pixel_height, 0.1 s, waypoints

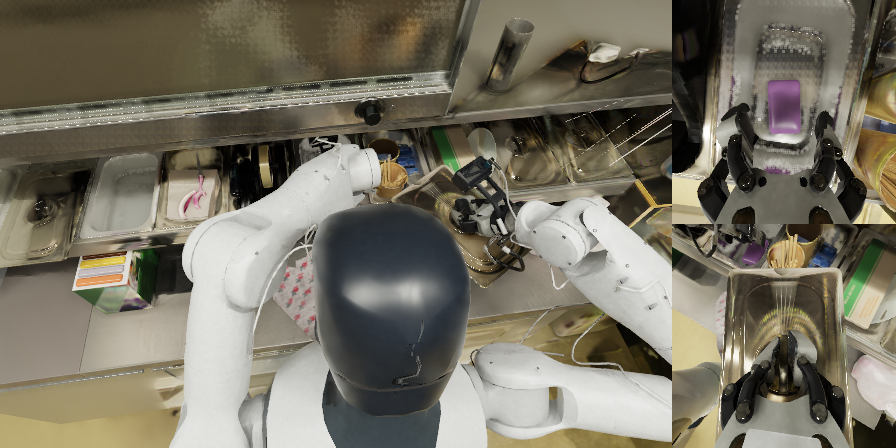R 251 672 459, -47 65 60, 79 0 61, 9. L -11 772 630, -16 79 59, 96 -1 28, 83. Camera 1017, 0 84 54, 100 0 0

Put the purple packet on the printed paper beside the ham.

R456212344500500500491 L331182226493496498499
